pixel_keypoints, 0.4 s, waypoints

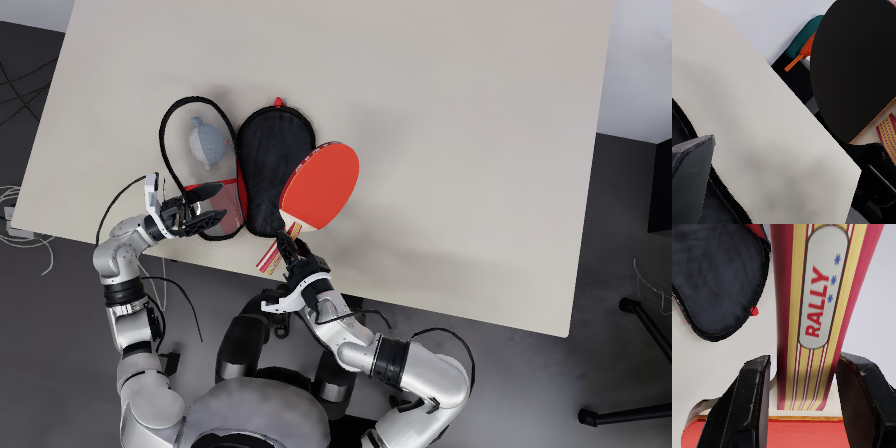R -81 24 728, -46 -71 54, -52 -28 -81, 29. L -204 -43 758, 92 -40 0, 25 57 -78, 85. Camera 905, 0 -13 -99

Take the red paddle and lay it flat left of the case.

R463561527415479434409482461 L305527499354515459373476479
